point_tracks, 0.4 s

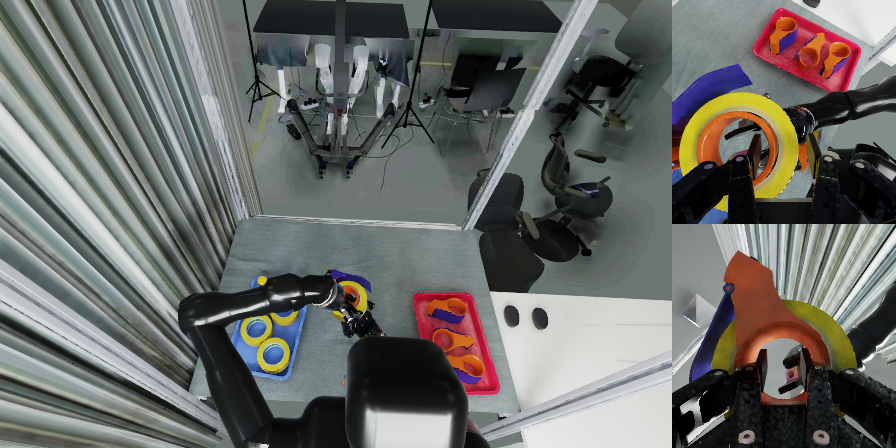R 34 235 1018, -50 -77 -41, -61 64 -46, 33. L 53 238 960, 52 40 75, 45 62 -64, 47. Camera 1284, 2 -62 -78
0: (365.5, 327.1, 1.067)
1: (352.3, 295.2, 1.030)
2: (341.8, 308.4, 1.006)
10: (332.6, 297.1, 0.869)
11: (360.4, 316.6, 0.939)
12: (349.1, 298.2, 0.981)

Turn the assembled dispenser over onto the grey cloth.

0: (365.2, 327.1, 1.067)
1: (355.9, 290.3, 1.040)
2: (337.3, 313.6, 0.996)
10: (334.0, 300.1, 0.886)
11: (357.0, 313.6, 0.969)
12: (353.3, 307.6, 0.984)
